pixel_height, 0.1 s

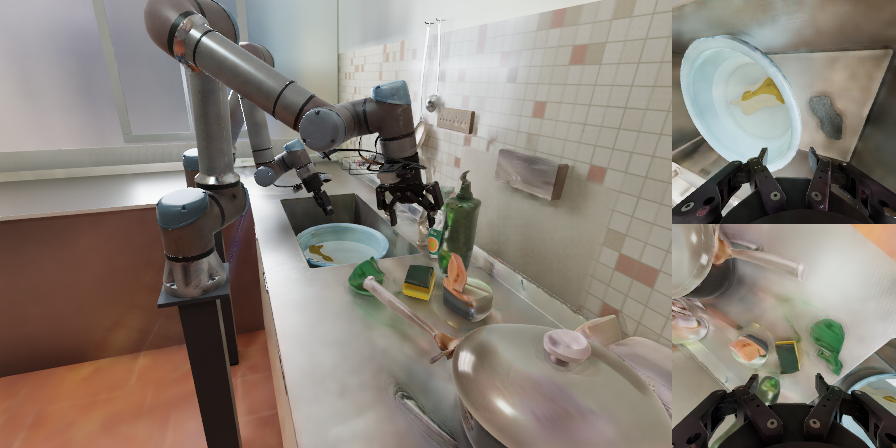R 180 325 771, 24 97 2, -83 19 53, 88. L -27 518 1357, 47 86 -19, -26 34 90, 67. Camera 701, 0 38 92, 100 0 0

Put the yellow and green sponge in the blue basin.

R415258288490478508500 L330214182500500500499
